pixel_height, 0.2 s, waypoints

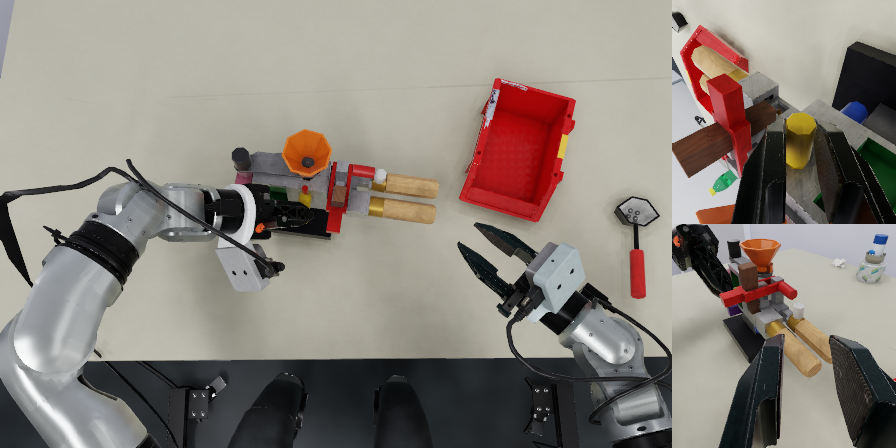R 153 637 153, -73 11 67, 68 0 74, 26. L -43 697 197, 70 70 16, -71 69 10, 15. Camera 823, 0 97 26, 100 0 0

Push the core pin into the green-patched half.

R475240186500500500501 L301212127500500500485
